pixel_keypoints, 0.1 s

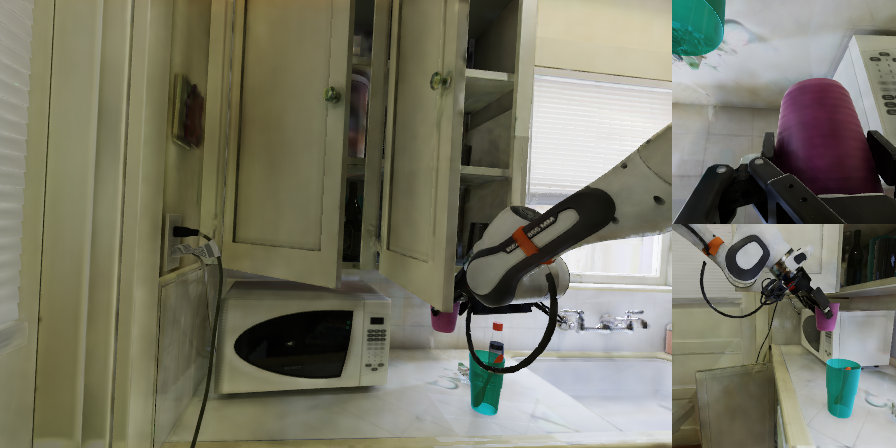R 285 226 831, -22 72 66, -96 -5 -27, 67. Camera 476, 5 -100 0

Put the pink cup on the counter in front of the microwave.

R627638497610674492595675503
